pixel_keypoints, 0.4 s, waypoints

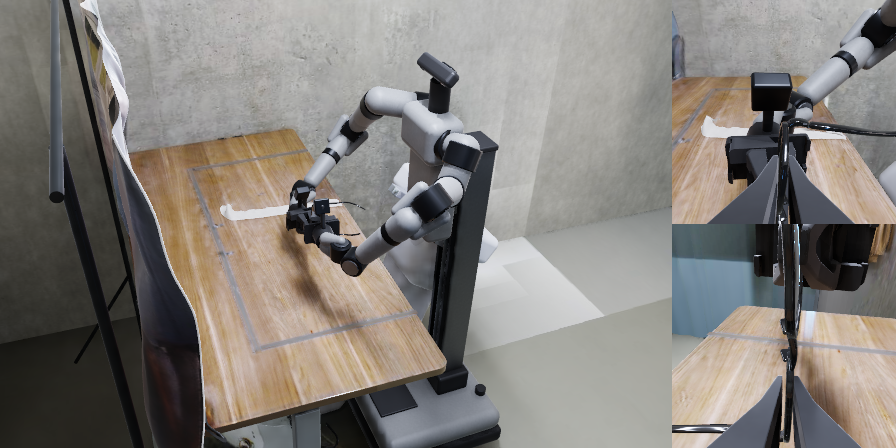R -71 26 1943, 41 52 -75, -91 19 -37, 6. L -61 -26 1881, -25 -55 80, 97 -14 20, 6. Camera 1252, 0 -83 -56

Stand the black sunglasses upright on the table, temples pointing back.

R461482500479512500474513501 L489521500488485501471489499
